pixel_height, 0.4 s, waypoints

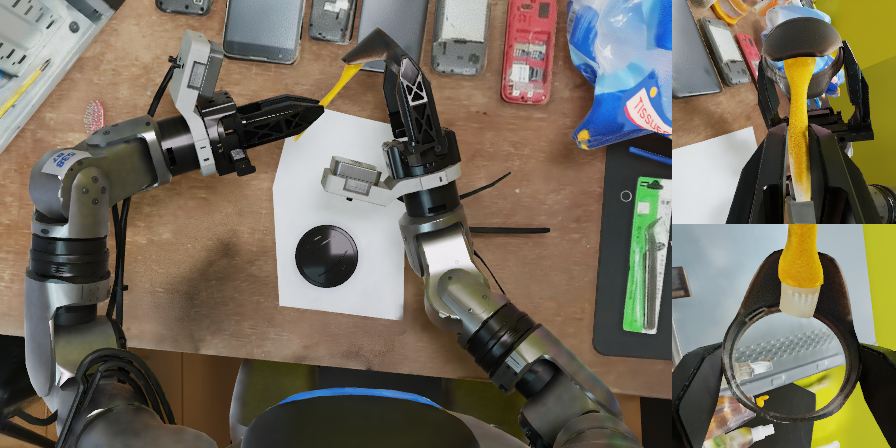R 25 759 156, -24 -26 94, 14 -96 -23, 68. L -54 755 120, 94 19 29, 31 -85 -43, 11. Camera 878, -4 100 3, 100 4 0

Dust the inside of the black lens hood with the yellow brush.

R400067119500500500459 L307108113493502508489
